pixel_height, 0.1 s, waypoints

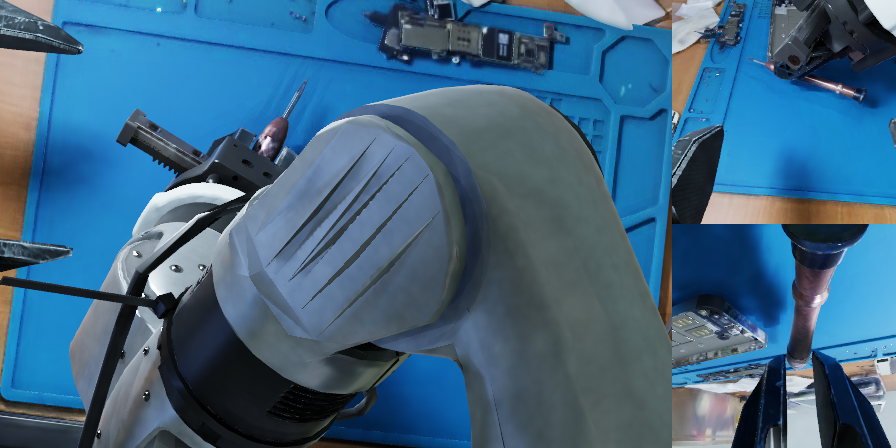R 46 672 82, 26 83 49, -87 -2 50, 11. L -47 625 79, 88 48 -6, -6 -1 -100, 81. Camera 708, 12 99 7, 99 -12 0

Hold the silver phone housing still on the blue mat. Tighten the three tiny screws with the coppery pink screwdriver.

R254141040503498495489 L052146083500500501501
